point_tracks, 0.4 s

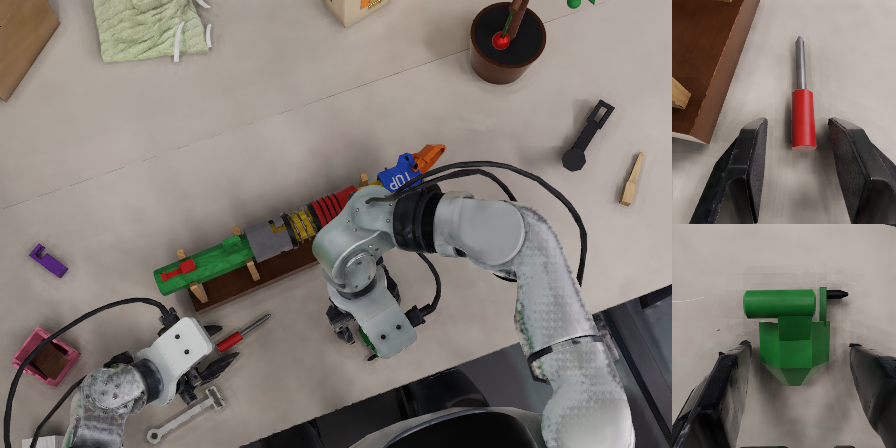R 42 122 931, 18 57 80, -85 50 -16, 54. L -138 149 927, 63 -23 74, 58 77 -26, 33. Camera 940, 0 -30 -96
0: (354.0, 272.6, 0.835)
1: (395.0, 307.2, 0.937)
2: (344.4, 338.5, 0.925)
10: (143.6, 383.0, 0.839)
11: (235.4, 362.9, 0.920)
12: (212.2, 327.9, 0.934)

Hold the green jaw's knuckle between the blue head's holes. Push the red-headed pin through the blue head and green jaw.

0: (353.8, 272.2, 0.835)
1: (376.2, 318.4, 0.932)
2: (362.5, 326.7, 0.929)
10: (142.3, 382.9, 0.839)
11: (226.5, 351.1, 0.925)
12: (217.6, 338.0, 0.930)
